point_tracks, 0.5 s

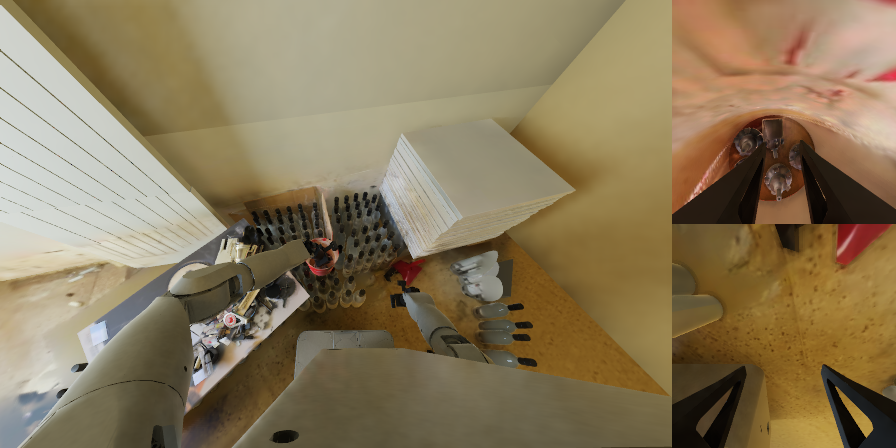R 368 451 1080, -2 51 86, 100 0 2, 89. L -49 189 1009, 40 39 83, 39 75 -53, 38. Base. Camera 1002, 1 -51 -86
0: (407.1, 299.0, 0.977)
1: (390.5, 302.5, 1.080)
2: (409.4, 302.4, 1.081)
10: (316.0, 253.6, 0.909)
11: (328.9, 264.0, 0.994)
12: (324.9, 254.7, 1.025)
base: (0.000, 0.000, 0.000)

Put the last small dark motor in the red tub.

0: (407.1, 299.0, 0.977)
1: (390.5, 302.5, 1.079)
2: (409.4, 302.4, 1.081)
10: (312.4, 243.0, 0.815)
11: (327.4, 255.2, 0.899)
12: (322.9, 245.2, 0.931)
